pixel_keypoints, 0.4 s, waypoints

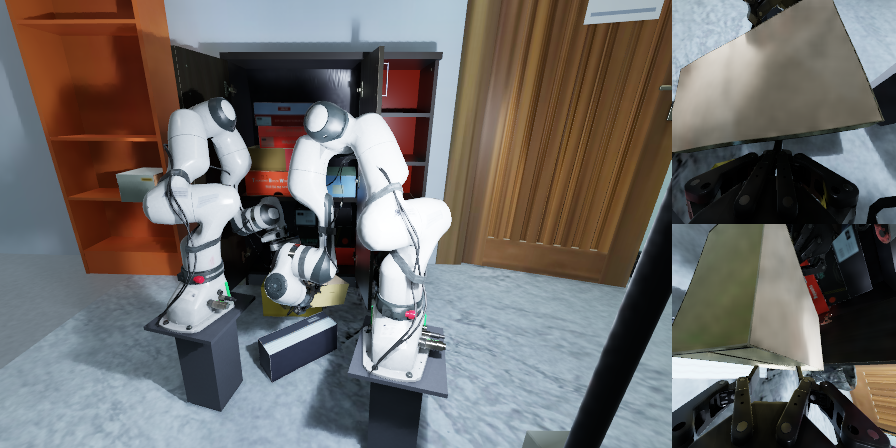R -81 275 1158, 23 31 92, 55 -83 14, 57. L -194 234 1295, 25 97 -4, -88 21 -43, 0. Camera 921, 1 -94 -33

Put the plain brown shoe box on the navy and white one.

R458622495463634500471611498 L446564466451608461453607458
